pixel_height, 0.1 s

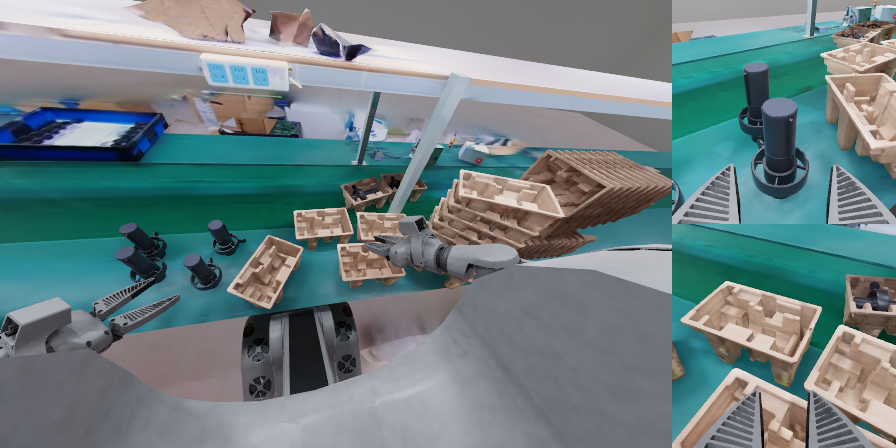R 187 513 369, -43 67 61, 82 0 58, 39. L -387 548 188, 37 50 79, 91 0 -42, 79. Base. Head -14 51. Camera 704, 10 76 64, 99 -12 0

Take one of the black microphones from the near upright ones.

R373242191500500500499 L166290151500500500501 B500500500
